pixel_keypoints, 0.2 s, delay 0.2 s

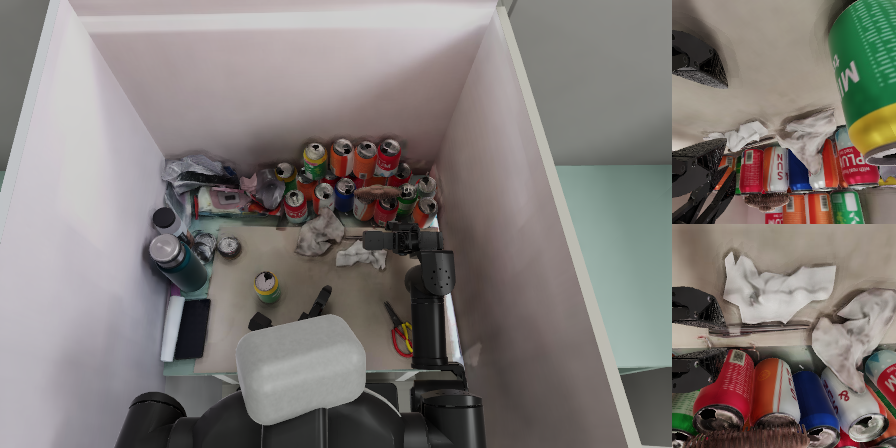R 149 29 1324, -21 -5 98, 1 -100 -5, 21. L -28 195 1274, 35 -55 76, 31 -70 -65, 56. Camera 1292, 1 -40 -92

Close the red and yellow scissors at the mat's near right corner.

R567519504554531504554505505 L473651500494591498486618502
